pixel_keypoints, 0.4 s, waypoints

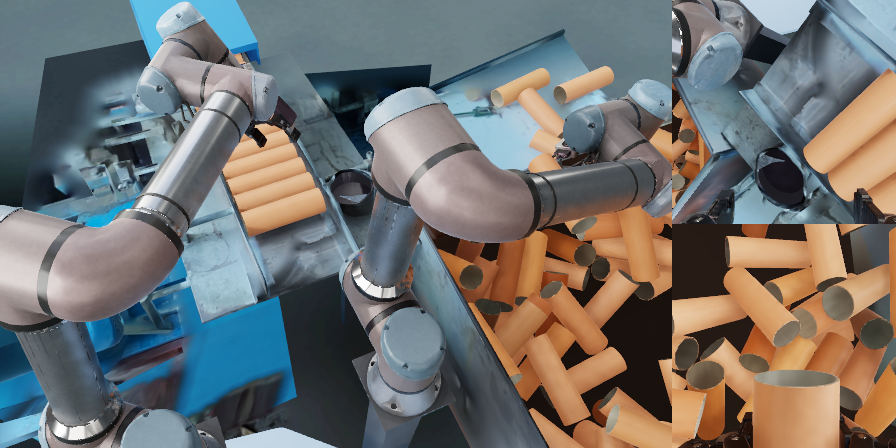R 499 -24 1258, -15 63 76, -94 14 -30, 57. L -112 -167 1203, 52 58 63, -78 2 63, 87. Camera 1390, 0 -55 -84

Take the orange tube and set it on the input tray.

R766412481745470478730474487 L405289479431359477470327480
